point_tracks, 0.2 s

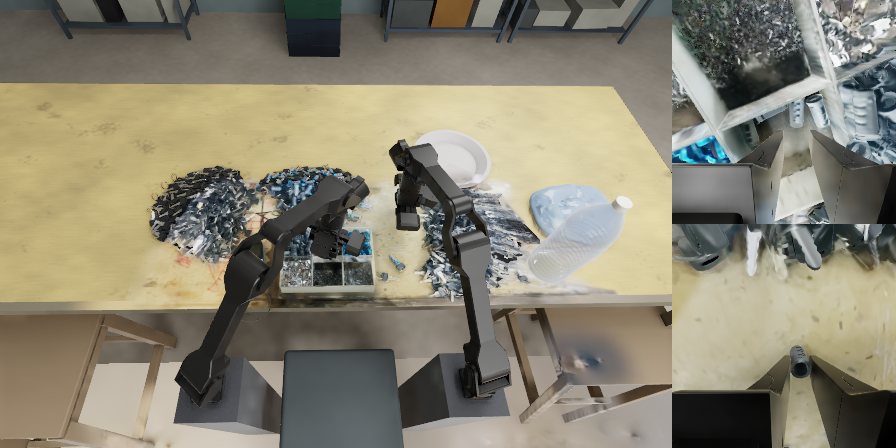R 195 -23 1049, -1 57 82, -6 82 -57, 12. L -28 59 975, -14 52 84, -93 -37 7, 18. Camera 908, 2 -53 -85
0: (409.2, 189.8, 0.951)
1: (401.7, 211.8, 1.058)
2: (402.2, 220.5, 1.040)
10: (331.8, 222.7, 0.874)
11: (319.6, 242.9, 0.977)
12: (332.4, 248.0, 0.974)

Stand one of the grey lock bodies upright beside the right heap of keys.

0: (409.3, 189.9, 0.950)
1: (401.8, 212.5, 1.057)
2: (402.2, 219.9, 1.042)
10: (331.8, 222.8, 0.874)
11: (319.7, 243.0, 0.977)
12: (332.3, 248.1, 0.974)
